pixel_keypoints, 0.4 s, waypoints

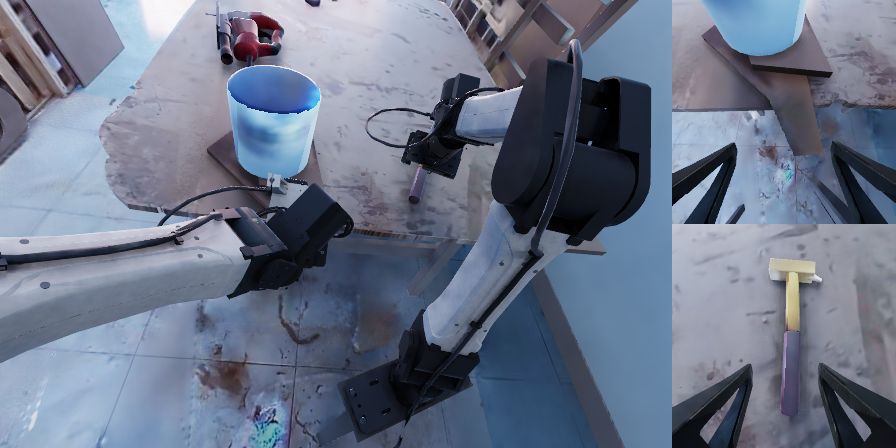R 203 -139 734, 2 8 100, 94 32 -4, 70. L -95 19 562, -15 -15 98, 98 10 17, 98. Camera 522, 18 -61 -77

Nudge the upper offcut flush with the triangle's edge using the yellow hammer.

R606382512575396512609414509 L457538527487518522421508518
